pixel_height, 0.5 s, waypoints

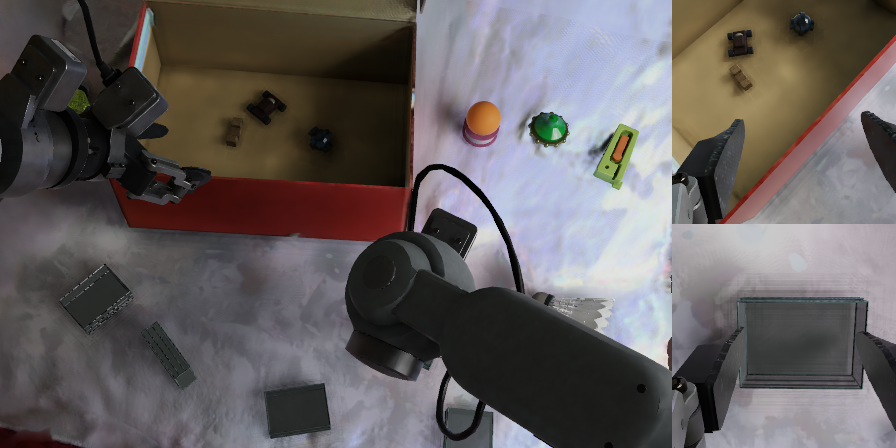R 80 936 309, 9 98 18, 90 0 -43, 62. L -148 783 439, 42 81 40, 68 0 -73, 63. Camera 975, 0 91 42, 100 0 0

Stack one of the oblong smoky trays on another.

R351371087501460500489 L134299148499501499512
